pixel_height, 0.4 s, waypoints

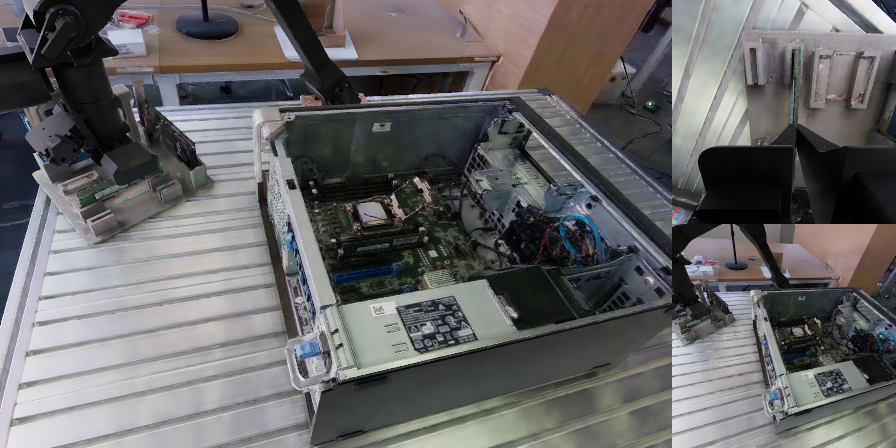R -287 443 490, 0 100 3, -72 -2 69, 0. Camera 504, 8 72 69, 99 -11 0

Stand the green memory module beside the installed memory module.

R155152168483511511500
